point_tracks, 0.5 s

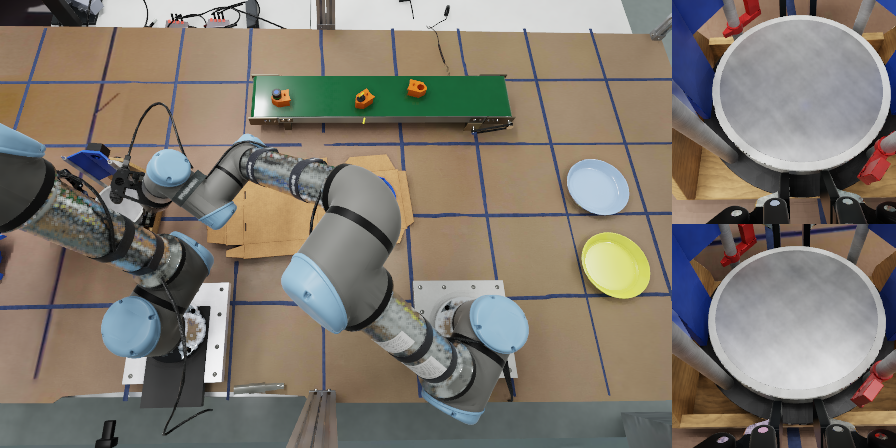R -508 -40 969, -54 21 82, 9 -95 31, 24. L -674 -55 973, 53 30 79, -8 95 -31, 25. Camera 987, 1 -31 -95
0: (154.9, 197.2, 0.872)
1: (147.3, 216.9, 0.963)
2: (151.4, 201.7, 0.976)
10: (37.2, 187.1, 0.878)
11: (87.2, 211.6, 0.966)
12: (92.0, 196.4, 0.980)

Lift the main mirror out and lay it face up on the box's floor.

0: (148.1, 193.4, 0.844)
1: (140.6, 213.9, 0.935)
2: (144.8, 198.4, 0.948)
10: (31.0, 183.2, 0.856)
11: (83.0, 208.6, 0.944)
12: (87.9, 193.4, 0.957)
